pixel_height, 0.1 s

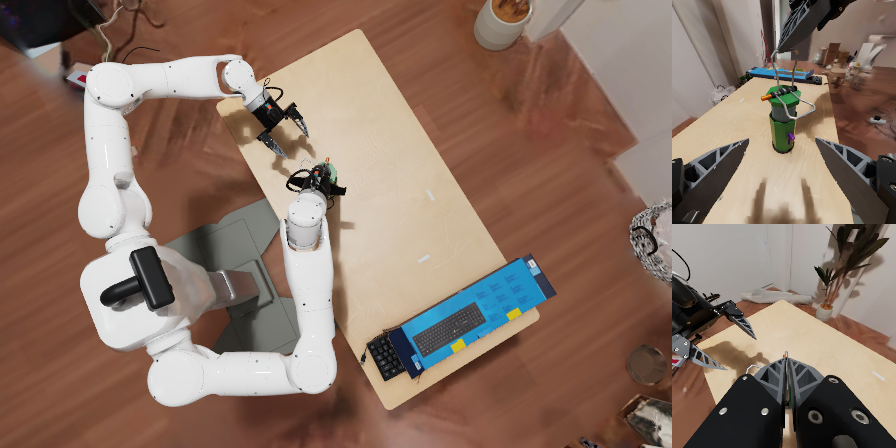R -32 1127 313, 17 64 74, 97 0 -22, 4. L -116 1203 404, 61 51 -61, -70 0 -71, 82. Camera 1407, 0 99 14, 100 0 0

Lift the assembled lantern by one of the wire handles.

R323168280500500500496 L297145204500500500501
